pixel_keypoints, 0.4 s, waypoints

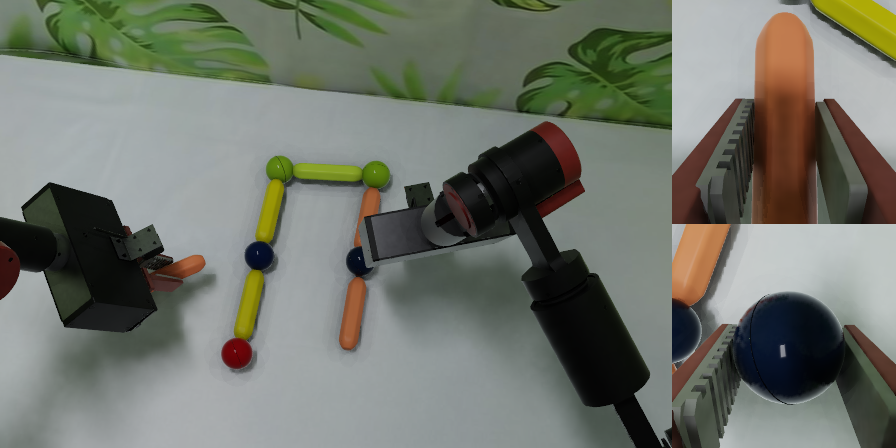R 93 21 961, -4 12 99, 98 -18 6, 34. L -190 55 943, 48 17 86, 44 80 -40, 21. Camera 932, 0 -45 -90

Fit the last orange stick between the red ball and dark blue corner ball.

R550668431524709432539692434 L251551500333584505326563496
